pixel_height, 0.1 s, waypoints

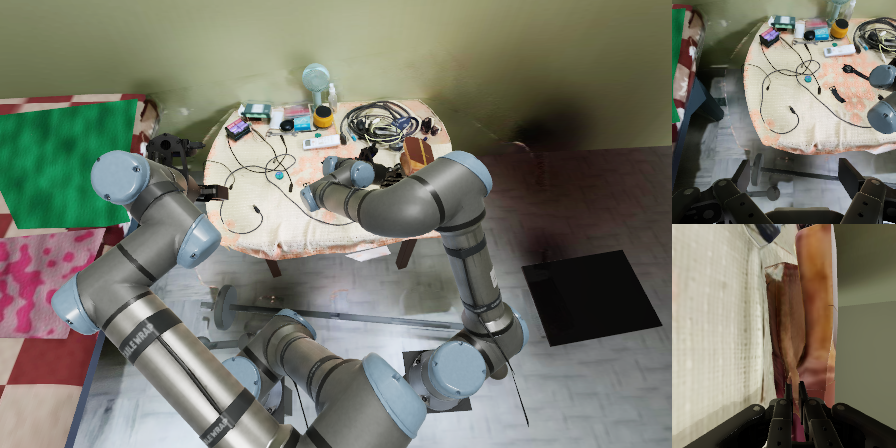R 239 1039 779, 88 45 18, 46 -89 1, 9. L -313 670 456, -1 88 48, 100 0 3, 88. Camera 1077, -1 87 50, 100 1 0

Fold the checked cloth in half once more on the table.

R404178045500500500522
